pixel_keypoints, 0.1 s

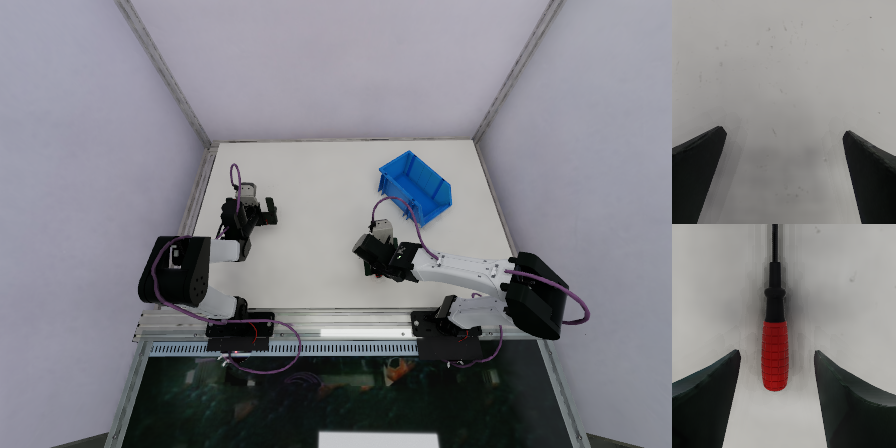R 134 126 846, -4 -8 100, 99 -13 3, 54. L -260 -58 940, 10 -65 75, 99 4 -9, 87. Camera 844, -2 -48 -88

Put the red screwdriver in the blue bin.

R549577521531562518550559518 L416509500
